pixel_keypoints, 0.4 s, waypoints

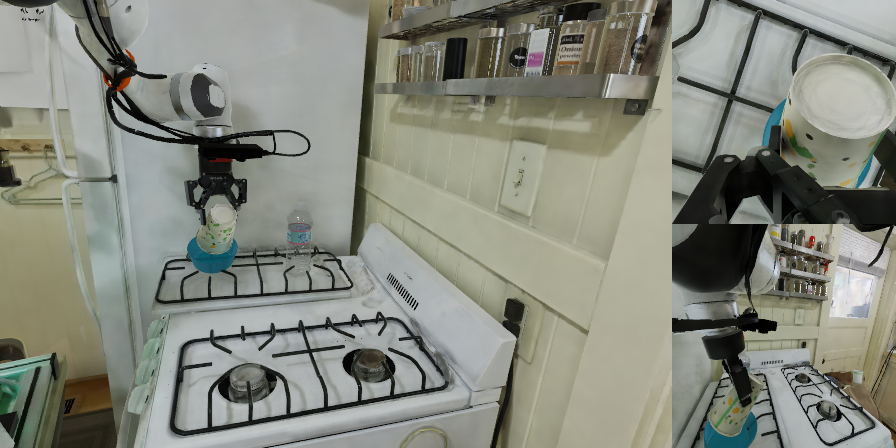R -277 -7 928, 3 99 13, -81 10 -57, 68. Camera 470, 6 -95 -32

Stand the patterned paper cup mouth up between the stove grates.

R378399482399474482364480484
